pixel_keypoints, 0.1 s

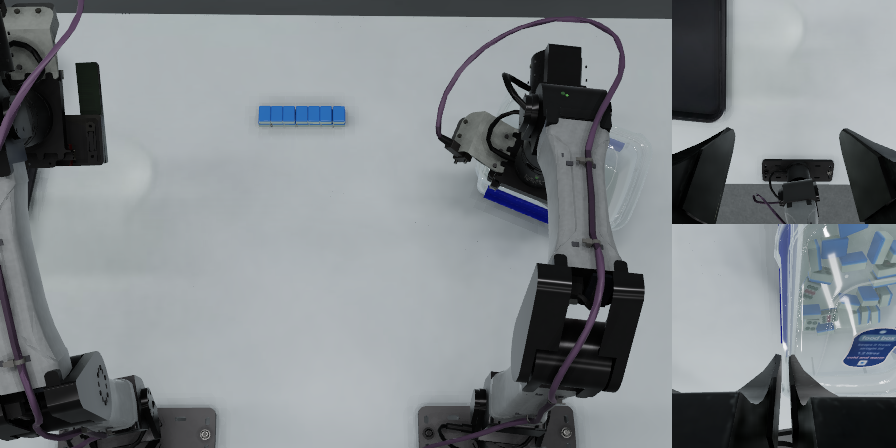R 274 -31 1161, 2 28 96, 40 -88 25, 6. L -301 -84 972, 0 -17 98, 100 -2 0, 87. Camera 1200, 0 -32 -95

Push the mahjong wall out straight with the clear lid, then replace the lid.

R735414499711467501716446500 L182400500
